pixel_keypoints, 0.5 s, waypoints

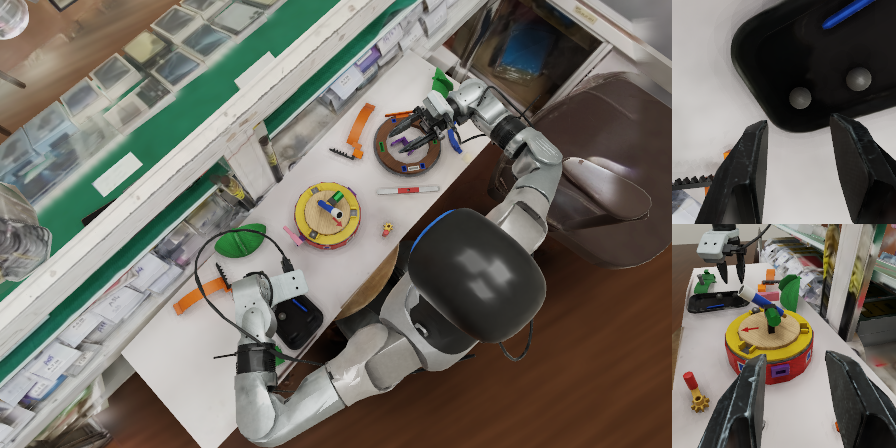R 126 -165 823, -85 52 4, -50 -84 21, 31. L -144 156 849, 0 22 98, 35 91 -21, 32. Camera 919, 0 -24 -97

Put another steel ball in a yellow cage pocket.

R613331500569396499554361501 L421609504436634501427595504
